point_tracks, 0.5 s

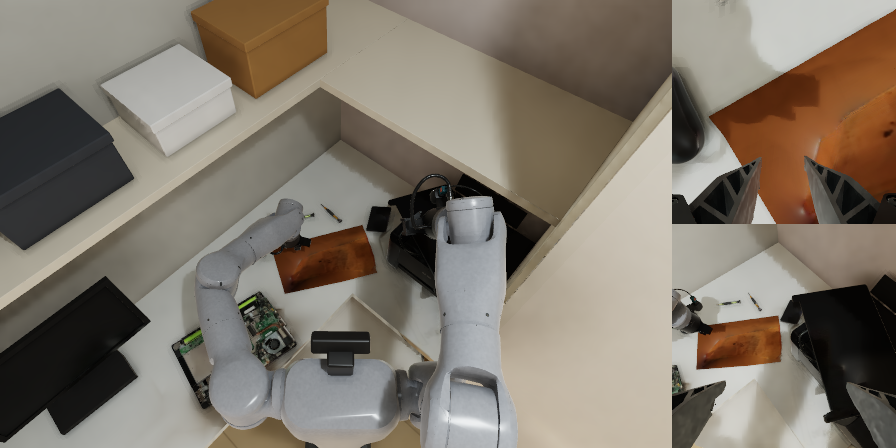R 205 -1 956, -10 -1 100, 99 -11 9, 82. L -161 91 1457, -8 42 91, 97 23 -2, 30. Camera 1339, 0 -56 -83
0: (442.9, 224.3, 0.836)
1: (403.0, 226.1, 0.951)
2: (445.8, 221.3, 0.961)
10: (289.4, 236.4, 1.348)
11: (297.2, 251.3, 1.457)
12: (283.5, 248.1, 1.458)

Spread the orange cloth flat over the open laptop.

10: (278.3, 239.0, 1.350)
11: (288.0, 254.3, 1.457)
12: (273.8, 255.8, 1.451)
